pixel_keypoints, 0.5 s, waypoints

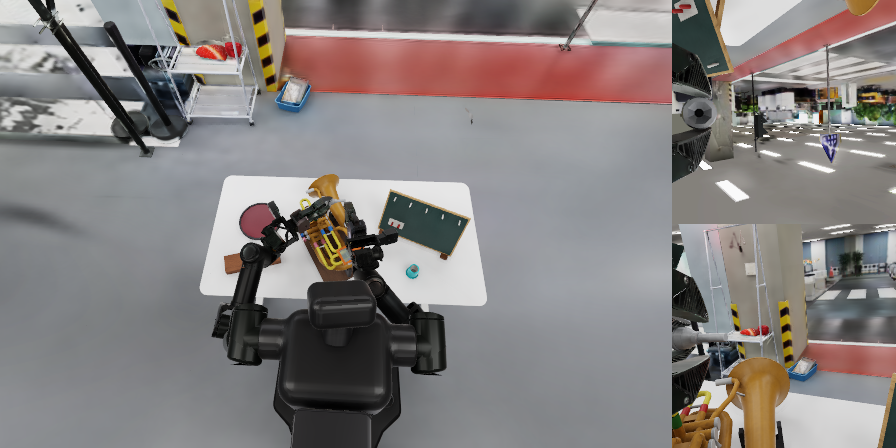R 36 -60 1280, -24 -64 73, 2 75 66, 33. L -20 -85 1308, 79 -54 28, 2 -44 -90, 29. Camera 1415, -1 -47 -88

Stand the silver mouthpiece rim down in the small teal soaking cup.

R518505503509467506509480500 L469492500495462504495470496
